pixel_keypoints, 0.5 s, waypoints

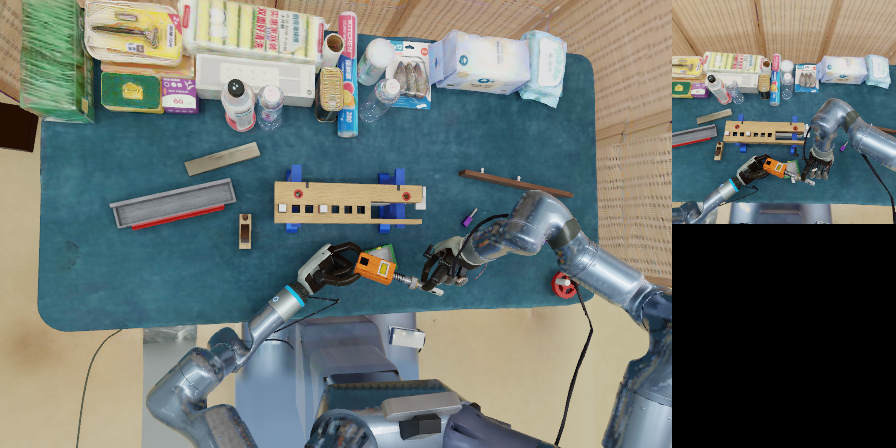R 180 129 811, -75 61 25, 12 -25 96, 15, tips -16 99 111, -35 113 138, -40 78 98, -55 78 85, -68 79 71. L 50 90 824, 85 -5 -52, 27 -81 51, 35, tips -6 96 119, 12 124 148, 17 79 86, 33 80 75, 51 81 70. Camera 948, 20 -4 -98

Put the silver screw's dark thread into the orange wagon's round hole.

R629539500582593509581588491t500500500i500500500 L477564500525558490523571512t500500500i500499500l500500500
